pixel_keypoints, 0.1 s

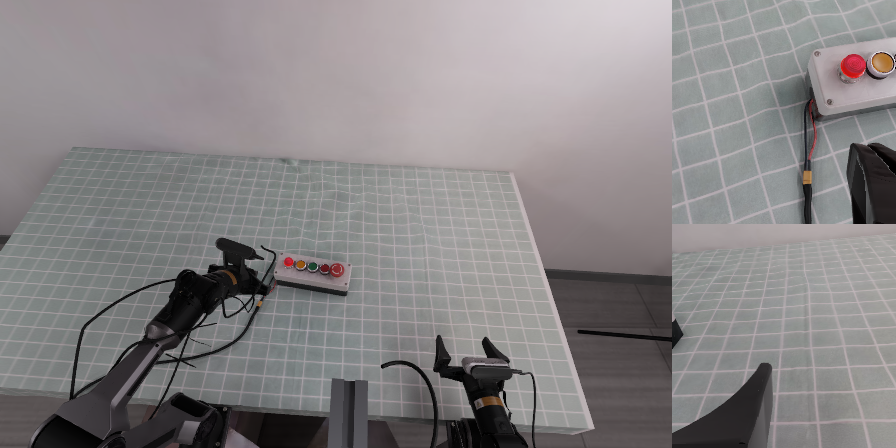R 280 262 798, -4 -60 80, 99 6 10, 100. L -194 117 841, 20 0 98, 93 31 -19, 0. Camera 935, 2 -57 -82

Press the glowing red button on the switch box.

L409563531435564526427560526
